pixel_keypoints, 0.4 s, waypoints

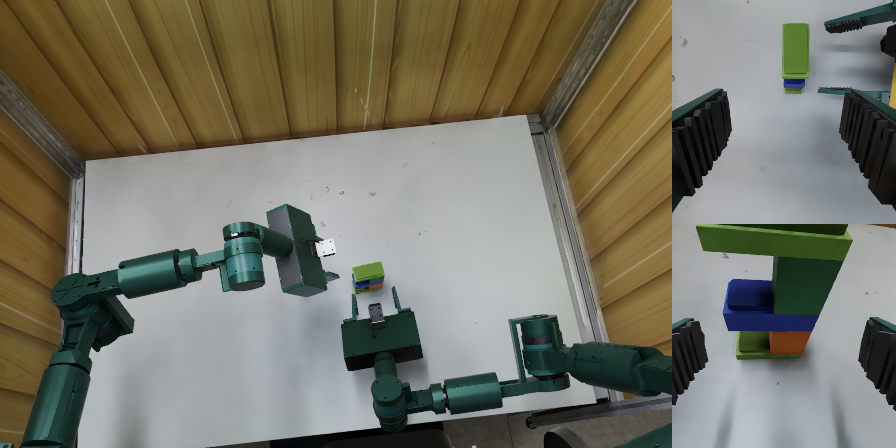R 83 158 1328, -6 -61 79, 98 -19 -7, 80. L -16 73 1213, 44 20 87, 23 92 -33, 58. Camera 1385, -2 -35 -94

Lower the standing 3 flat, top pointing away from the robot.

R548678516513616503560600509 L461543502495584502487532501
